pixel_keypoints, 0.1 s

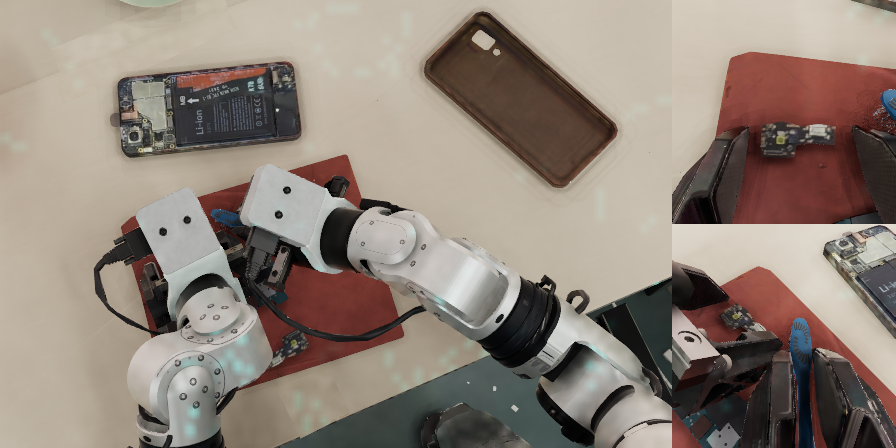R -78 -1 931, -79 -12 60, 33 -91 26, 11. L -129 27 945, -26 -36 89, 91 -39 11, 55. Camera 933, 0 -26 -97

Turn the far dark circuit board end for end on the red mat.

R522526500406513502414481499 L373639502393521502309577502
